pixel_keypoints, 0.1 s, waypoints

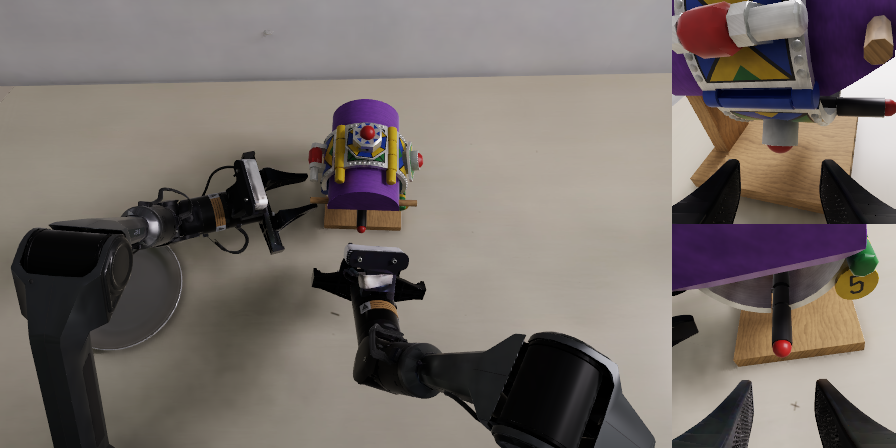R 42 45 856, -7 -56 82, 98 13 18, 35. L -52 -49 902, 90 -22 36, 30 94 -18, 45. Camera 872, -3 -43 -90

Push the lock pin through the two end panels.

done
